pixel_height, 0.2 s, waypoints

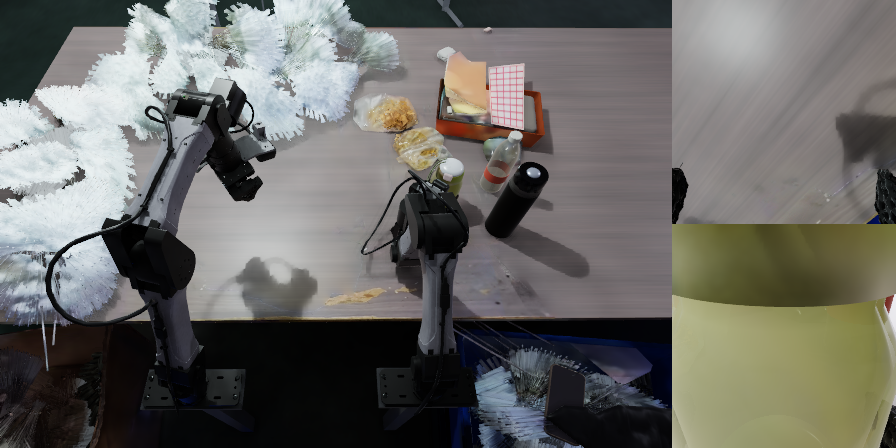R 296 862 666, 66 2 75, 75 -1 -66, 83. L -207 684 551, 4 98 19, 60 13 -79, 93. Camera 912, 1 84 54, 100 -1 0

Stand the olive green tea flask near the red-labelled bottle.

R442192046500500501459 L238182228500500500501
